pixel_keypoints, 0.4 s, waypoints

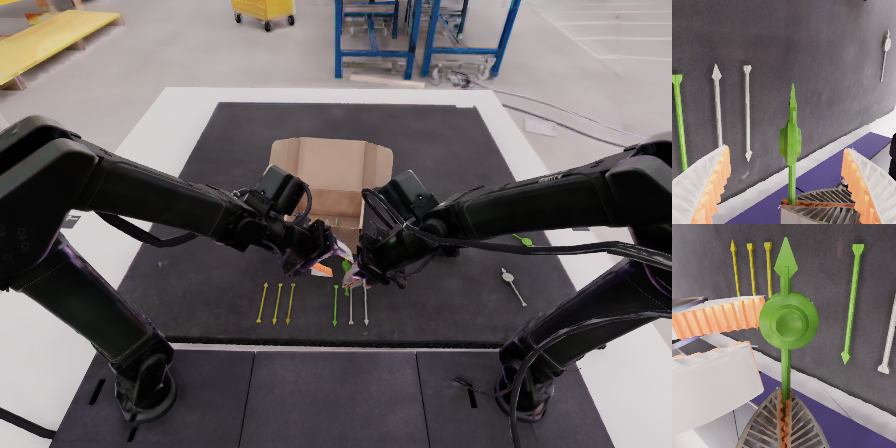R 23 105 650, -68 52 52, 73 52 44, 2. L 2 75 673, 72 40 57, 69 -52 -50, 53. Camera 629, 0 -72 -69

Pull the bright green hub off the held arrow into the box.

R565539500510584502516590498 L458531516522548513494577517
